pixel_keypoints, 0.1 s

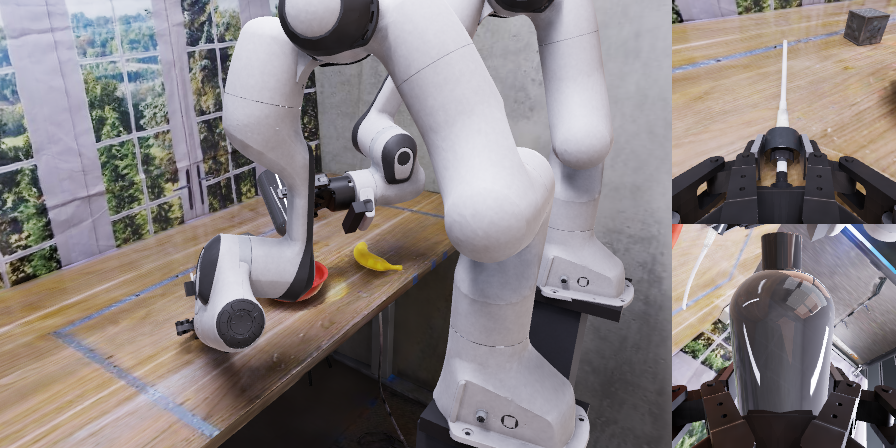R -114 -44 1094, -92 17 -35, 23 -50 -83, 65. L -257 191 1035, -37 16 91, 90 -16 40, 28. Camera 569, 0 -93 -36

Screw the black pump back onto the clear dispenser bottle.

R502451499450479480450449525 L382615486378614483367619494
